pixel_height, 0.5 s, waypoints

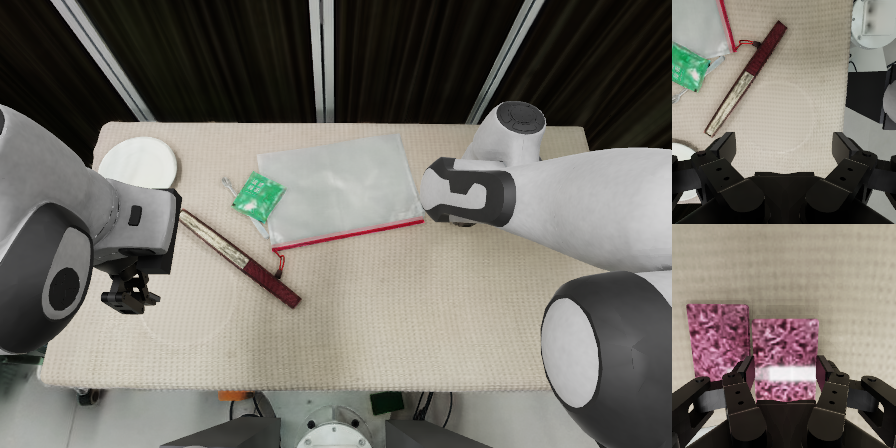R 268 829 359, 0 100 0, -1 0 -100, 54. L -248 566 154, 3 100 0, -1 0 -100, 85. Camera 864, 0 93 36, 100 0 0

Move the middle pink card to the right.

R455218030501502500488
